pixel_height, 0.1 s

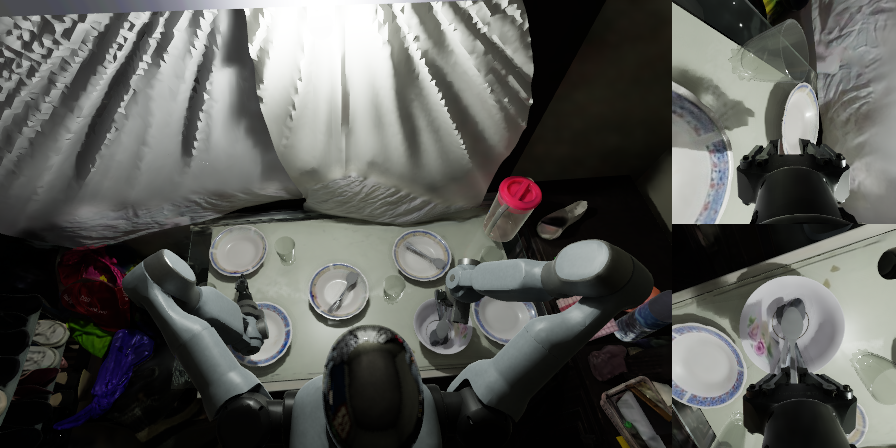R 334 1234 475, 4 98 18, -98 0 22, 11. L -331 1275 587, -25 54 80, -17 -84 51, 31. Camera 1352, -1 84 54, 100 1 0

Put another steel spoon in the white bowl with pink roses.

R445310086499500500489 L243280077500500500501
